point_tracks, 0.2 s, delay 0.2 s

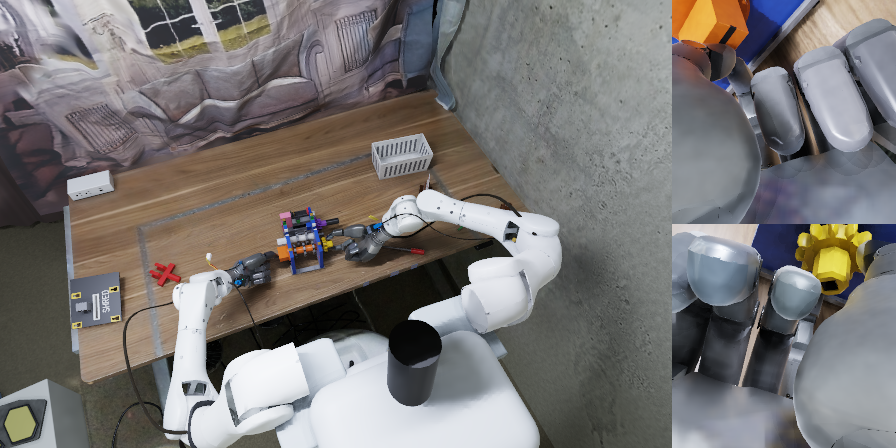R -19 58 1361, -99 12 3, -11 -74 -67, 29, tips -49 -146 232, -47 -183 231, -8 -128 156, 13 -124 144, 20 -139 139. L -178 93 1348, 93 -25 27, -17 35 92, 0, tips -43 167 217, -45 171 217, -16 144 139, 0 148 130, 17 150 127. Camera 1238, 0 -55 -83
0: (368.6, 238.1, 1.358)
1: (330.8, 248.3, 1.377)
2: (329.0, 237.1, 1.345)
3: (-0.049, -0.146, 0.232)
4: (-0.047, -0.183, 0.231)
5: (-0.008, -0.128, 0.156)
6: (0.013, -0.124, 0.144)
7: (0.020, -0.139, 0.139)
10: (238.7, 265.5, 1.316)
11: (277.4, 255.5, 1.357)
12: (277.7, 253.5, 1.339)
13: (-0.043, 0.167, 0.217)
14: (-0.045, 0.171, 0.217)
15: (-0.016, 0.144, 0.139)
16: (0.000, 0.148, 0.130)
17: (0.017, 0.150, 0.127)

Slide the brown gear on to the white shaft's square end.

0: (373.5, 237.2, 1.360)
1: (335.8, 247.7, 1.381)
2: (333.9, 235.9, 1.346)
3: (-0.049, -0.147, 0.232)
13: (-0.044, 0.166, 0.217)
